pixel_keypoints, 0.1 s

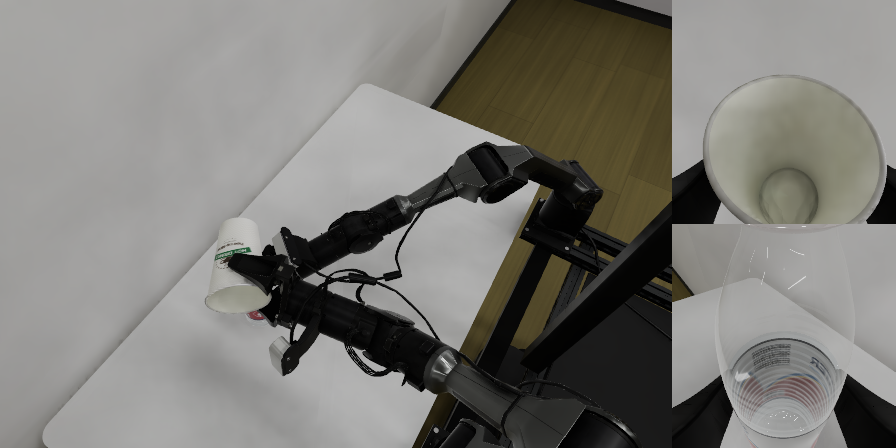R -148 118 880, -87 48 14, -35 -77 53, 64. L -131 77 655, -92 -34 20, 4 -58 -82, 78. Camera 935, 1 -57 -82

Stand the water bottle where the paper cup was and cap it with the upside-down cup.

R472562505424631510414585502 L489625484402562469413597478
